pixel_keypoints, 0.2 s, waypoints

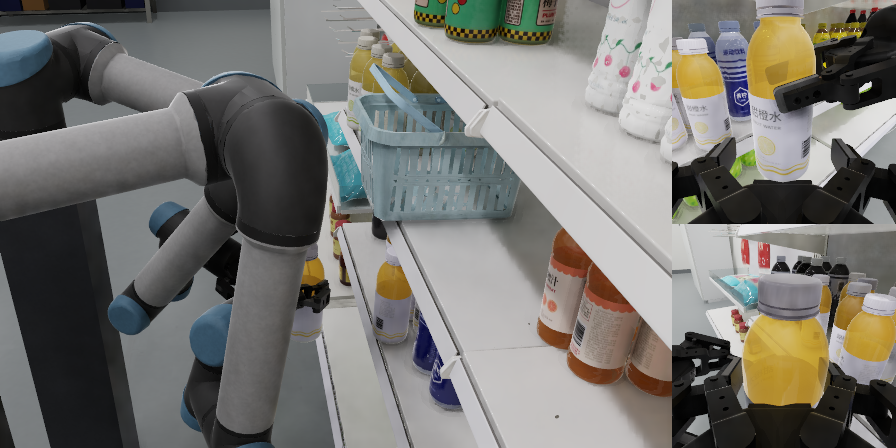R -56 101 1212, 37 -19 91, 92 18 -34, 64. L -98 127 1257, 80 48 -36, -56 39 -73, 85. Camera 506, 0 -88 -47

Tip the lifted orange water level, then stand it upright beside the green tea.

R442621495463587489486596500 L395555501425628500463585503
